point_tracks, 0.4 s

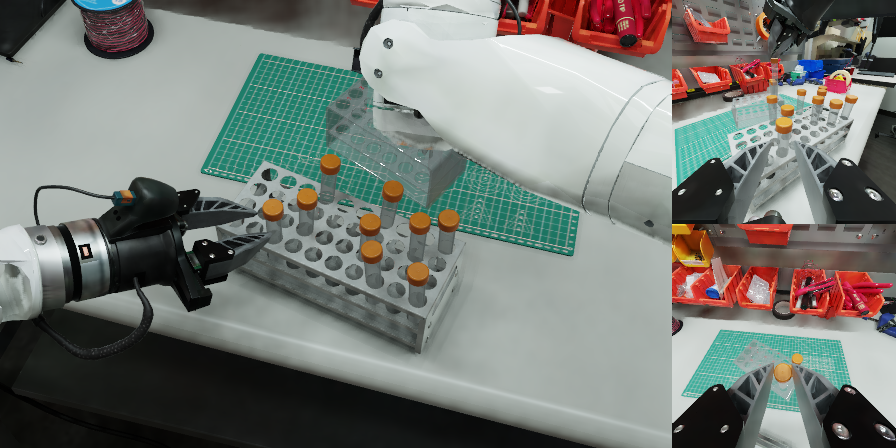R 98 -147 822, 12 -17 98, 99 14 -9, 20. L -83 6 819, 83 -16 53, 47 71 -52, 26. Camera 765, 0 -60 -80
0: (434.0, 76.1, 0.704)
1: (413.9, 74.7, 0.824)
2: (453.8, 79.6, 0.820)
10: (136.9, 250.6, 0.755)
11: (262.3, 246.5, 0.807)
12: (243.0, 213.2, 0.831)

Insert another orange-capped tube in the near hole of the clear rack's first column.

0: (427.8, 118.4, 0.743)
1: (412.6, 111.5, 0.862)
2: (444.9, 115.5, 0.859)
10: (155.8, 248.2, 0.766)
11: (278.5, 244.5, 0.818)
12: (258.7, 211.4, 0.842)
